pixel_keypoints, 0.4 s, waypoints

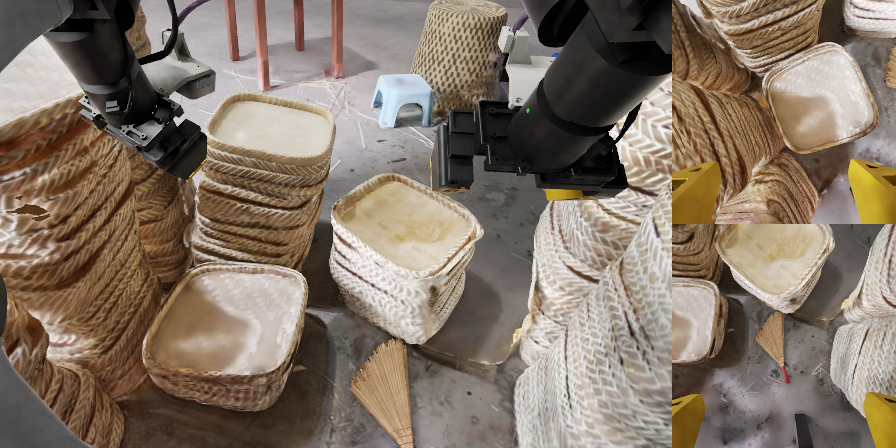R 164 -39 401, -1 35 94, 100 6 -1, 93. L -215 -89 499, -2 41 91, 84 50 -21, 75. Camera 786, 4 -74 -67

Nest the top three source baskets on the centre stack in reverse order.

L336264648373389623354321624
